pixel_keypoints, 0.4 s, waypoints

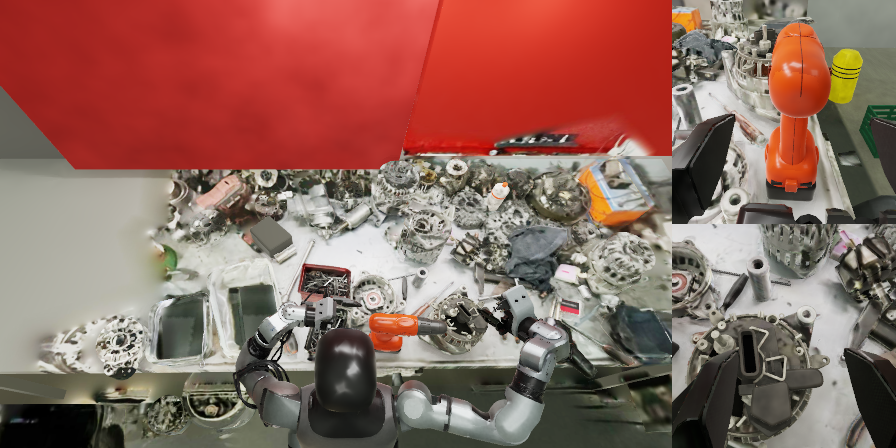R 381 200 911, -35 -25 90, 90 -36 25, 57. L 54 247 932, 99 13 7, -7 84 -54, 81. Camera 1098, 2 -52 -85

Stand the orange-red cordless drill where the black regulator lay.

R694658500641632499667611501 L473638498520678496521615500
